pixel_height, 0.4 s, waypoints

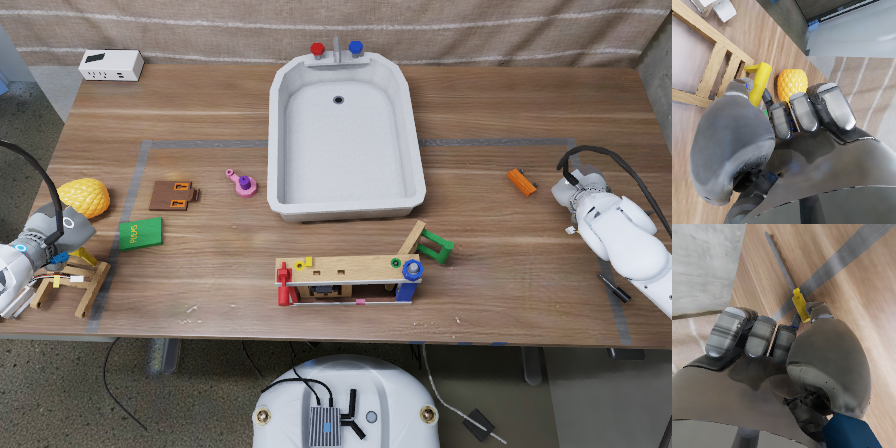R 509 819 444, 68 74 1, 2 -1 -100, 14, tips -45 -150 231, -44 -170 231, -20 -142 134, 1 -143 131, 21 -149 123. L -525 756 335, -68 72 12, 21 3 98, 15, tips -62 153 217, -62 178 218, -32 149 122, -11 150 120, 9 156 112. Camera 845, -1 89 46, 100 1 0

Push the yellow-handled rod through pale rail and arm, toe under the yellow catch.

R567196092497503508486t500501500i500500500m500500500 L065234138504496491485t499499500i500500500r500500500
